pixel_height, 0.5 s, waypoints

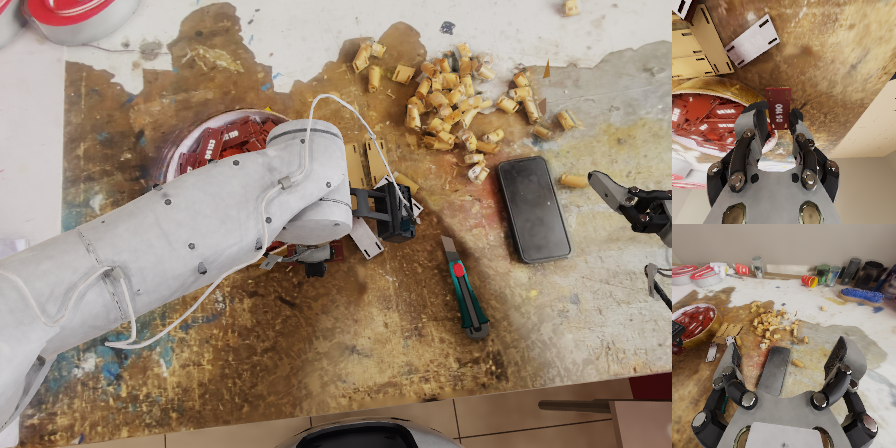R 339 595 264, -38 24 89, 92 3 38, 120. L -28 739 185, 0 100 -1, 10 -1 -100, 26. Camera 820, 0 96 29, 100 0 0

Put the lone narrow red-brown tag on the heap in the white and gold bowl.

L253188084501499499490
